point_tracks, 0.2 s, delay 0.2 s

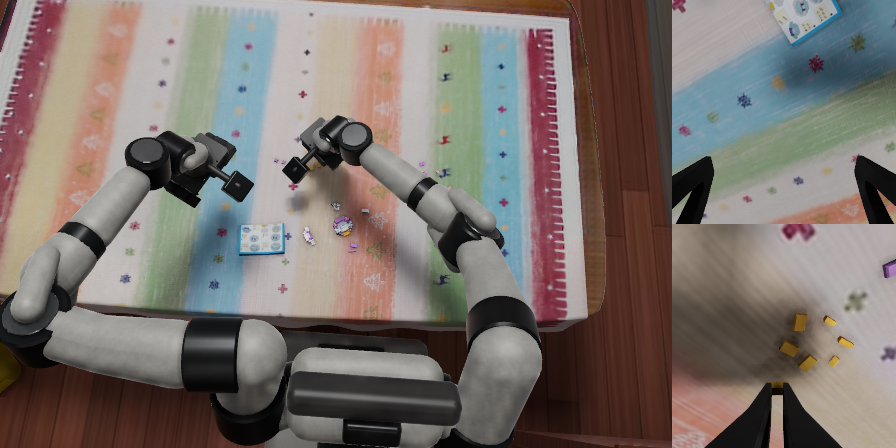R -22 -149 1280, -3 23 97, -70 -70 14, 7. L -248 -84 1110, 0 29 96, -53 81 -25, 89. Camera 1221, 0 -29 -96
0: (327.0, 137.3, 1.163)
1: (330.5, 161.6, 1.278)
2: (322.2, 153.3, 1.282)
10: (193.5, 155.7, 0.995)
11: (191.5, 203.4, 1.097)
12: (224.3, 158.7, 1.124)

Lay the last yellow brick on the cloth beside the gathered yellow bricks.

0: (311.0, 137.8, 1.187)
1: (314.2, 160.8, 1.302)
2: (308.6, 152.5, 1.306)
10: (193.5, 155.7, 0.996)
11: (191.3, 203.6, 1.097)
12: (224.3, 158.4, 1.124)
